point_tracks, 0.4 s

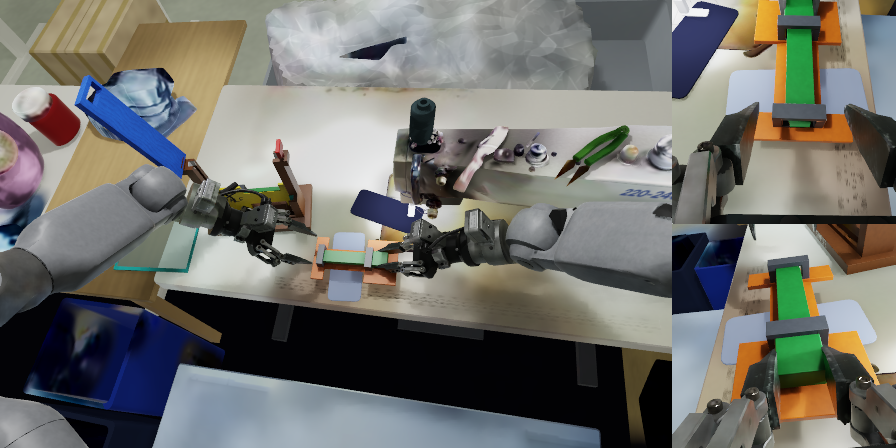R 86 70 881, -79 17 59, 13 -89 43, 30. L -52 46 878, 86 32 41, -13 90 -42, 58. Camera 870, -16 -44 -88
0: (436.2, 251.5, 0.810)
1: (378.7, 271.7, 0.870)
2: (381.0, 248.1, 0.892)
10: (252.0, 228.6, 0.829)
11: (306.2, 266.4, 0.861)
12: (312.3, 229.8, 0.894)

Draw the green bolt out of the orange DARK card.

0: (436.6, 250.7, 0.810)
1: (379.8, 263.7, 0.877)
2: (380.7, 254.2, 0.886)
10: (255.3, 230.0, 0.834)
11: (309.0, 267.9, 0.866)
12: (315.1, 231.0, 0.899)
